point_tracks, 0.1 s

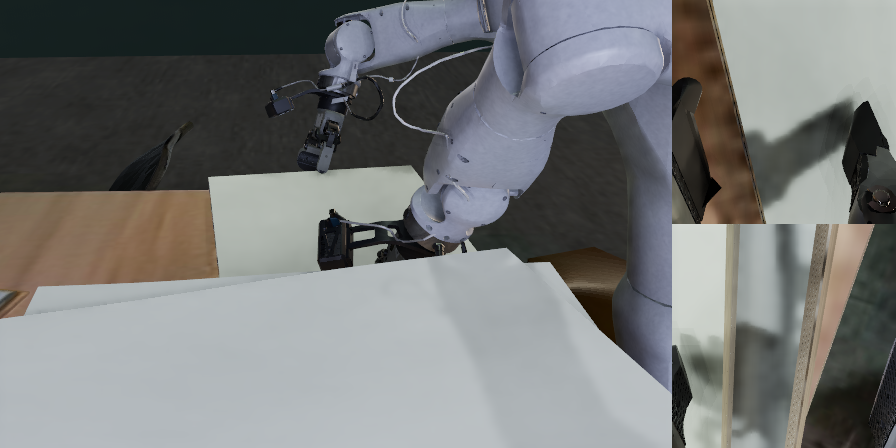R -39 -99 1606, -26 96 -4, -28 -4 96, 86. L 49 102 1118, -42 64 64, 0 -71 71, 61. Camera 579, 0 -92 -39
0: (332.2, 109.2, 1.610)
1: (322.8, 170.5, 1.555)
2: (308.0, 171.4, 1.657)
10: (418.6, 245.0, 1.041)
11: (373.1, 279.5, 1.146)
12: (375.2, 327.6, 1.089)

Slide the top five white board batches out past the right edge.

0: (332.4, 109.3, 1.610)
1: (322.8, 170.5, 1.555)
2: (308.1, 171.5, 1.656)
10: (417.4, 244.1, 1.041)
11: (372.2, 279.4, 1.146)
12: (374.3, 326.7, 1.089)
